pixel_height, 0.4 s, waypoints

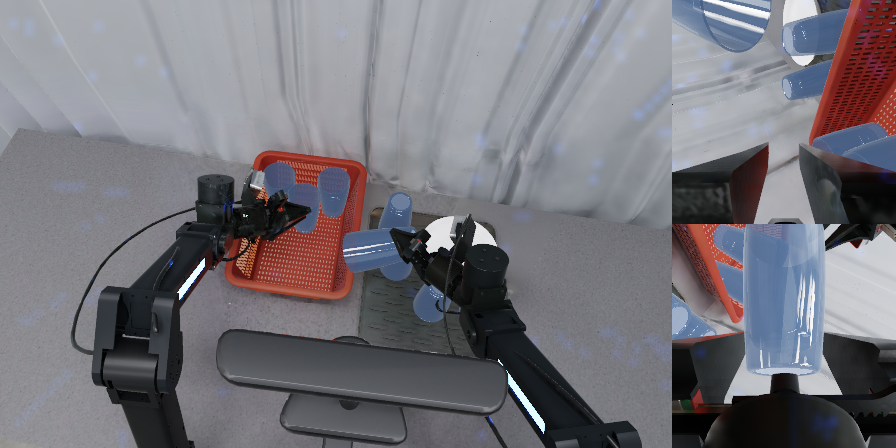R 135 771 405, -58 33 74, -49 -87 1, 62. L -46 812 484, 83 39 40, -43 90 0, 23. Camera 1048, 2 87 50, 100 -2 0

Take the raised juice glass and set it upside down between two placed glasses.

R402246268501496460459 L297209211498496537501
